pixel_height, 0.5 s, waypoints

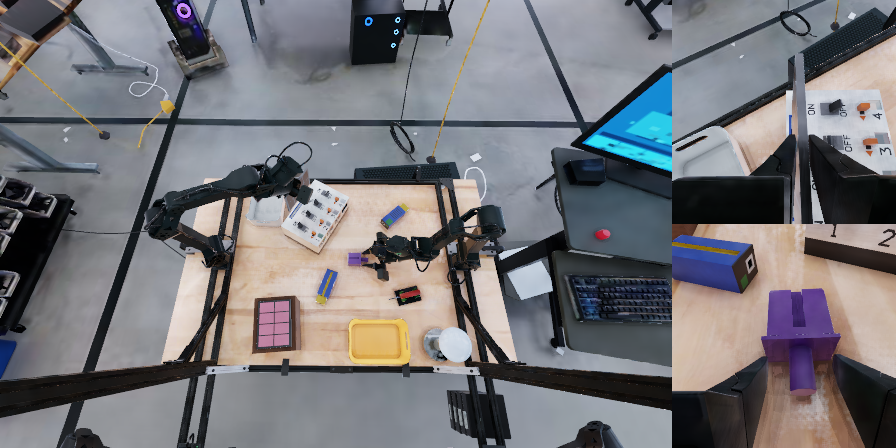R 118 1032 306, -81 59 2, 3 0 100, 43. L -132 809 508, 32 76 56, 86 1 -50, 6. Camera 1054, 0 91 40, 100 0 0

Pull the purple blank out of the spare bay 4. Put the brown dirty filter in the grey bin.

R366258039500500500501 L296183245500500500494
